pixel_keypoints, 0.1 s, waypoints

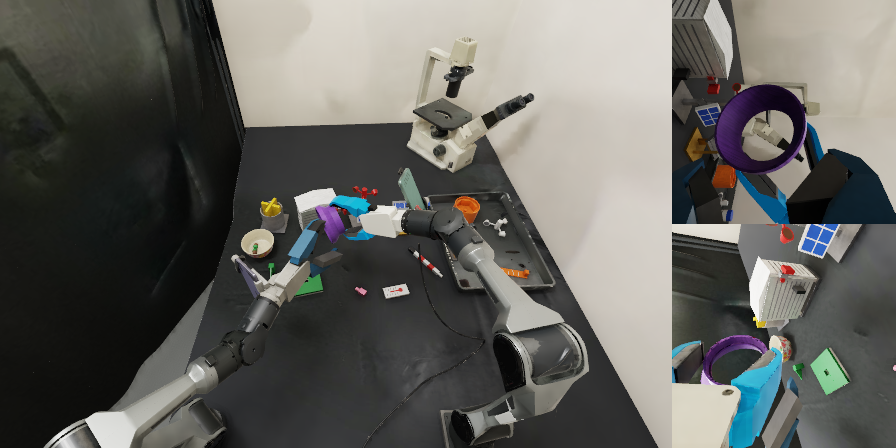R 11 -17 837, -68 -11 73, 35 83 44, 82. L -64 31 771, 36 -70 61, -2 -66 -75, 133. Camera 858, -1 -66 -75

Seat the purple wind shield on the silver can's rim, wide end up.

R538491485496461481504509471 L452577497472484489478545500
